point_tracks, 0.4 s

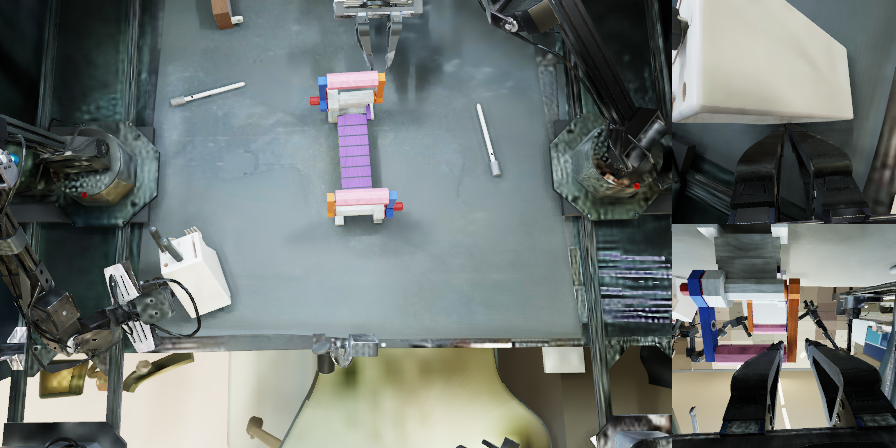R 76 -281 982, 4 98 17, 100 -5 4, 21. L -292 110 1004, 49 -25 84, 34 94 8, 0. Camera 1039, -1 -18 -98
0: (377.5, -8.8, 0.962)
1: (367.9, 63.8, 0.981)
2: (391.2, 62.9, 0.983)
10: (118.3, 311.1, 0.904)
11: (174.8, 290.8, 1.005)
12: (170.8, 280.5, 1.004)

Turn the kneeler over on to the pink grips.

0: (377.5, -8.8, 0.962)
1: (367.8, 63.9, 0.981)
2: (391.2, 63.0, 0.983)
10: (122.3, 307.4, 0.903)
11: (179.3, 289.4, 1.004)
12: (175.7, 278.8, 1.003)
